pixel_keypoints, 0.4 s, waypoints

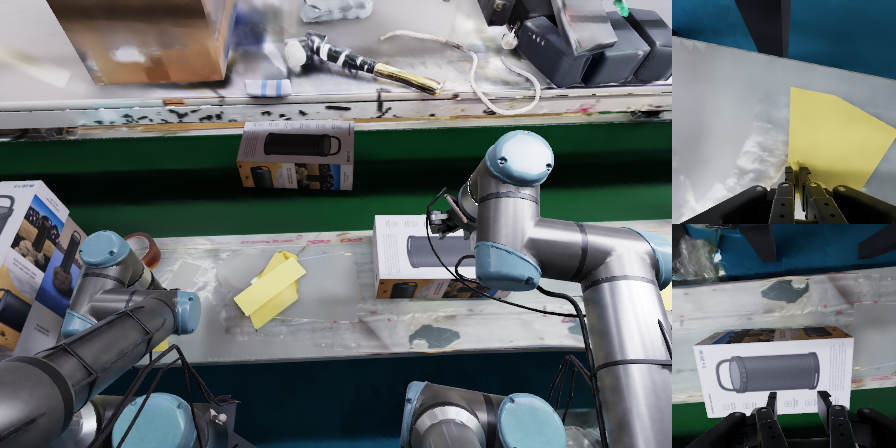R 231 18 807, 0 32 95, -100 -1 0, 44. L -419 215 1004, 1 55 83, -97 20 -13, 8. Camera 972, 0 -56 -83

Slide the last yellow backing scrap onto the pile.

R637481499634514499601513500 L317586485331621487340618486
